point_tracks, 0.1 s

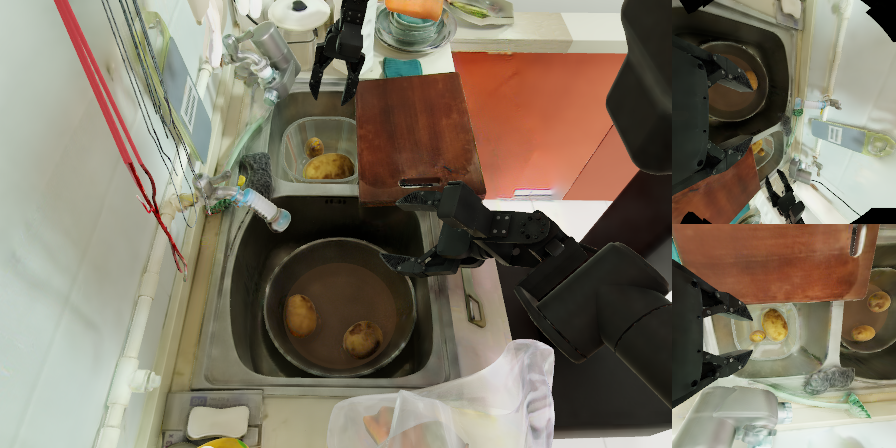R -20 -290 1049, -22 67 71, -98 -17 -14, 57. L 87 11 735, -71 -6 70, 32 -92 25, 85. Camera 957, 0 -56 -83
0: (339.1, 48.1, 0.964)
1: (343.7, 100.9, 1.055)
2: (310.8, 93.9, 1.044)
10: (457.4, 236.3, 0.650)
11: (399.6, 201.1, 0.748)
12: (380.8, 261.4, 0.722)

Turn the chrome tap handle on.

0: (341.1, 36.8, 0.912)
1: (343.1, 95.7, 0.996)
2: (308.6, 85.4, 0.987)
10: (457.4, 236.3, 0.650)
11: (399.7, 200.8, 0.748)
12: (380.8, 261.8, 0.722)
